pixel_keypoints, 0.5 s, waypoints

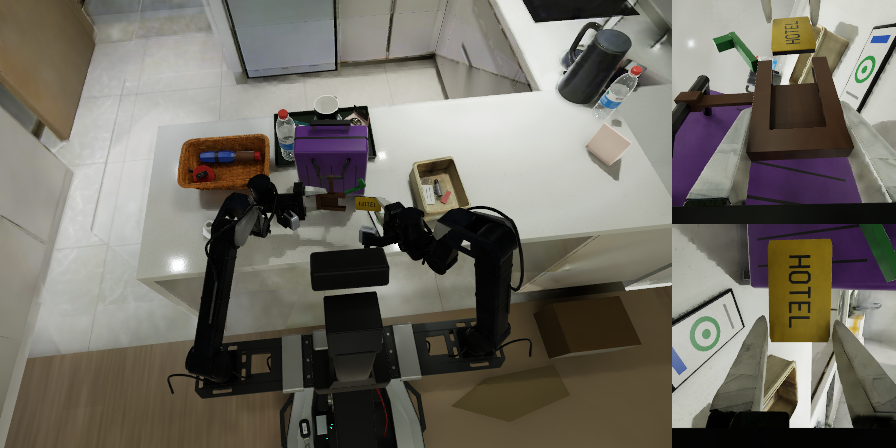R 119 -49 1043, -40 -56 73, -4 -79 -62, 45. L -35 -68 1071, 100 -4 -1, 4 77 63, 58. Camera 1065, -2 -46 -89

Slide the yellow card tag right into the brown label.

R559509497537478485537468512 L447468500489473489487457513
